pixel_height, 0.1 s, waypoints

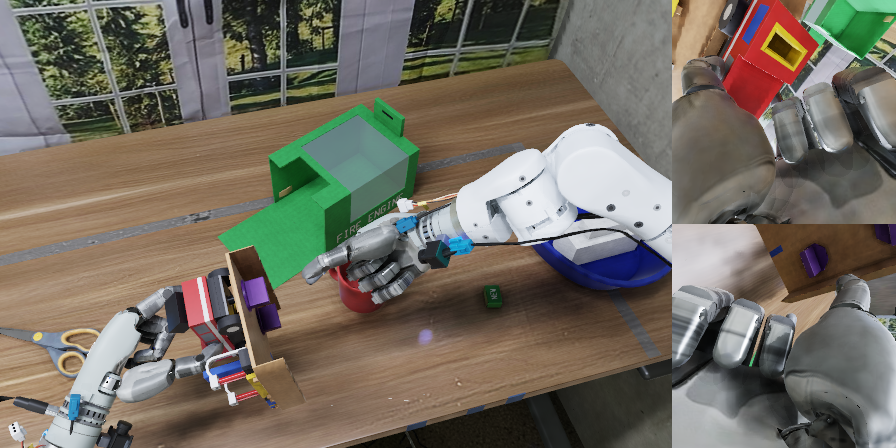R -26 636 402, -79 29 -54, -3 -89 -45, 58, tips -63 -128 235, -60 -198 237, -23 -143 136, -2 -144 133, 17 -151 126. L -152 639 336, 92 25 30, -27 -13 95, 51, tips -83 133 221, -85 198 222, -45 148 126, -24 150 123, -4 157 116. Camera 852, 0 79 61, 100 0 0

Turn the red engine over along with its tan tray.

R310282214499500500502t500500500i500500500 L210325217501501500454i500500500r500500500
